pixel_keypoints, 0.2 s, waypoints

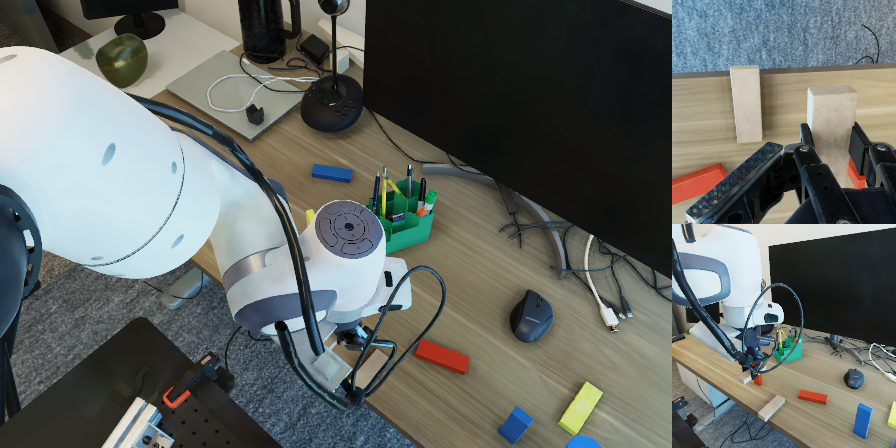R -4 165 849, -5 47 88, -76 -59 27, 31. Camera 887, 0 -63 -78

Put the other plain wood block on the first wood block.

R523646504526691507510670501
